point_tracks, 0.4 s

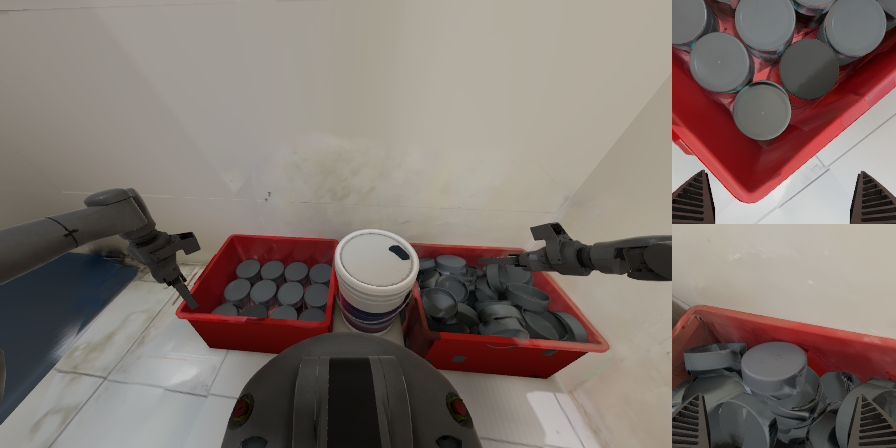R 569 124 734, -16 18 97, 98 -8 18, 119. L -482 224 677, 1 79 62, 69 44 -57, 118. Base. Camera 983, -1 -78 -62
0: (532.9, 258.2, 0.618)
1: (479.5, 261.2, 0.722)
2: (512.6, 256.7, 0.747)
10: (169.7, 268.6, 0.603)
11: (194.8, 306.7, 0.637)
12: (182.7, 280.1, 0.716)
base: (0.000, 0.000, 0.000)

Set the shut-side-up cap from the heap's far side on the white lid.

0: (532.9, 258.2, 0.618)
1: (479.3, 261.1, 0.722)
2: (512.7, 256.6, 0.747)
10: (169.7, 268.6, 0.603)
11: (194.8, 306.8, 0.637)
12: (182.5, 279.9, 0.717)
base: (0.002, -0.012, 0.039)
